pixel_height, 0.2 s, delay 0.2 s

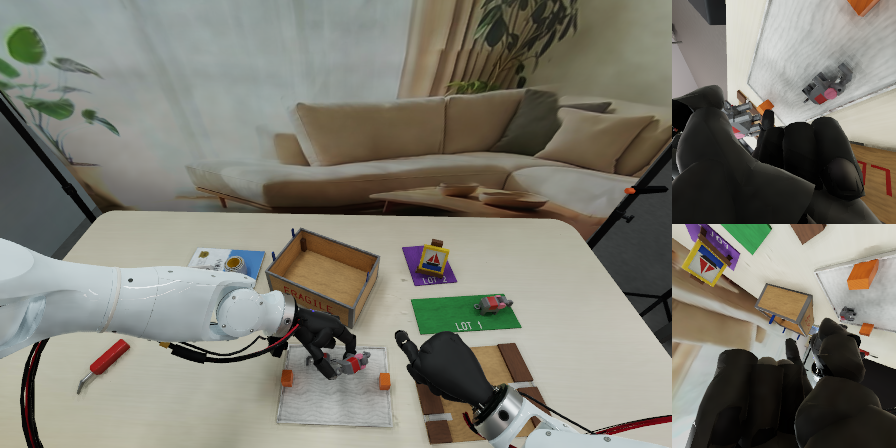R 136 571 245, -55 75 37, 26 57 -78, 42, tips -13 -127 196, -11 -177 194, -20 -127 109, -5 -129 101, 11 -125 93. L -2 623 235, 49 45 -75, 45 60 66, 46, tips -33 101 193, -30 159 187, -33 122 110, -15 126 104, -3 128 97. Camera 704, -1 70 72, 100 1 0

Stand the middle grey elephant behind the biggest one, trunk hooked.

R390363139509496502503t501499500i500500500m500500500r500500500l500500500 L339366081498498500491i500500500m500500500
